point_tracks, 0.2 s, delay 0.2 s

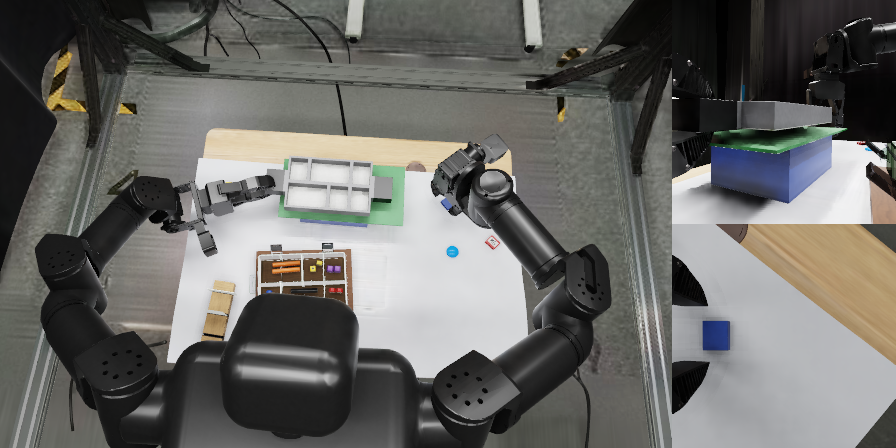R 266 -56 1307, 5 27 96, 59 77 -25, 46. L -153 -91 1256, 96 -27 10, -1 32 95, 26. Camera 1252, 1 -32 -95
0: (454.0, 184.0, 1.192)
1: (437.5, 190.6, 1.316)
2: (454.9, 211.3, 1.299)
10: (219.2, 198.6, 1.244)
11: (270.9, 188.7, 1.278)
12: (268.9, 181.0, 1.234)

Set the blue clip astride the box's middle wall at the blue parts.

0: (450.4, 190.2, 1.216)
1: (440.1, 200.1, 1.336)
2: (449.1, 210.8, 1.327)
10: (219.3, 198.6, 1.244)
11: (270.6, 187.3, 1.270)
12: (269.3, 182.5, 1.243)
